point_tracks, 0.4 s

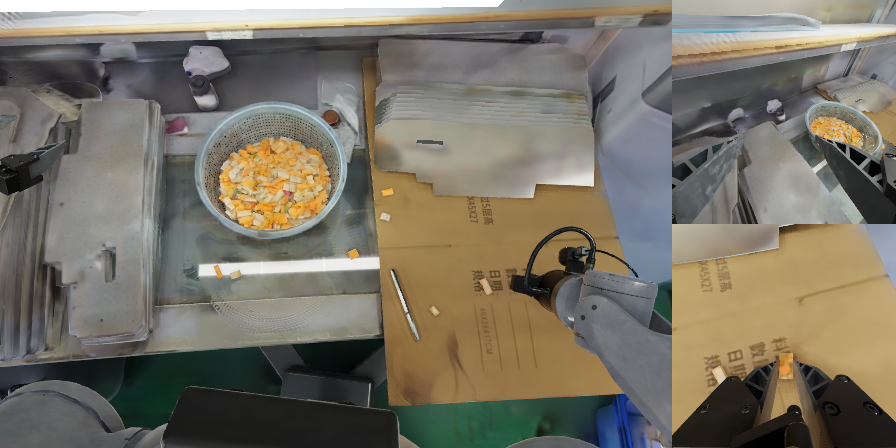R 355 106 804, 8 -1 100, 98 19 -8, 14. L -398 -115 602, 38 -50 78, 89 44 -15, 83. Camera 824, 0 -33 -94
0: (566.2, 295.2, 0.684)
1: (527.6, 281.9, 0.805)
2: (547.3, 285.8, 0.803)
10: (-61.4, 174.6, 0.509)
11: (65.6, 152.6, 0.594)
12: (4.5, 120.9, 0.610)

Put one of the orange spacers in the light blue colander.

0: (569.7, 296.3, 0.675)
1: (531.2, 283.1, 0.795)
2: (547.3, 286.3, 0.794)
